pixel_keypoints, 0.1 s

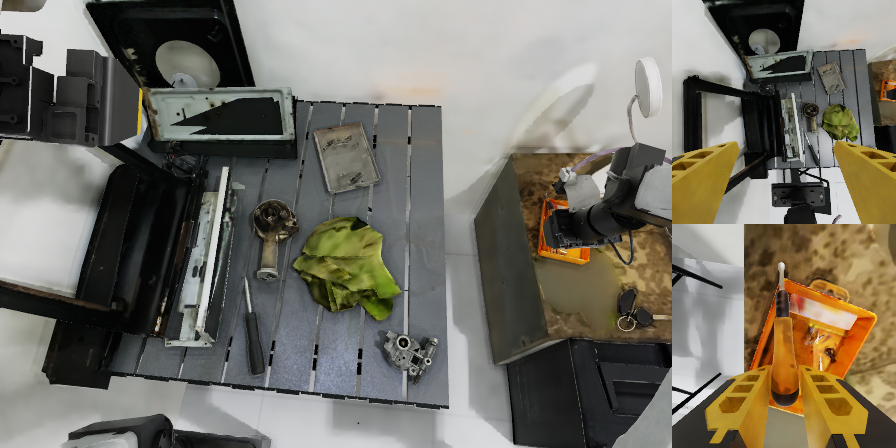R 424 21 756, 3 21 98, 100 -8 -1, 26. L -223 -94 331, 11 -5 99, 99 9 -11, 94. Camera 560, -5 -45 -89

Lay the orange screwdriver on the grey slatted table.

R781478415733497431745495430 L100252500
